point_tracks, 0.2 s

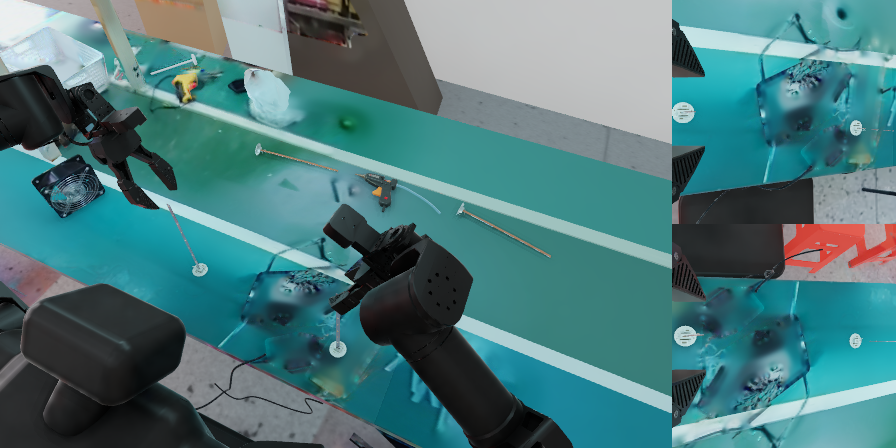R 15 124 810, -41 35 84, 48 -70 53, 57. L -385 -61 956, 42 69 59, -42 72 -54, 57. Camera 1036, 0 -60 -80
0: (374.9, 273.5, 0.709)
1: (334.0, 306.0, 0.790)
2: (353.5, 274.1, 0.831)
10: (124.2, 154.3, 0.886)
11: (151.3, 208.9, 0.935)
12: (173.6, 185.0, 0.977)

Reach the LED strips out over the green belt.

0: (374.7, 273.3, 0.709)
1: (333.9, 305.6, 0.790)
2: (353.2, 274.3, 0.830)
10: (124.8, 154.8, 0.888)
11: (151.8, 209.1, 0.938)
12: (173.7, 185.8, 0.979)
